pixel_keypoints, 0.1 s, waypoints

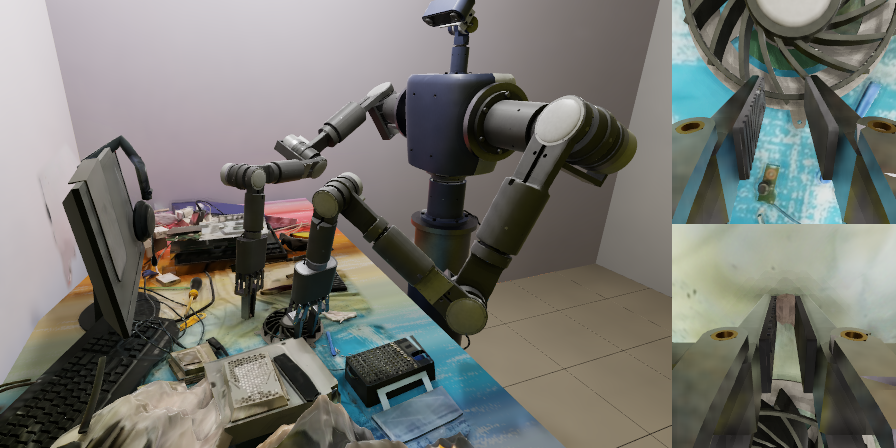R -221 220 1013, -9 98 17, 40 -12 91, 9. L -71 238 903, -17 82 54, 81 -20 56, 24. Camera 575, 0 -94 -34

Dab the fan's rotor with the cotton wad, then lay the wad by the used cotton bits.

R414561499410631503415628496 L476599500478653502459664497
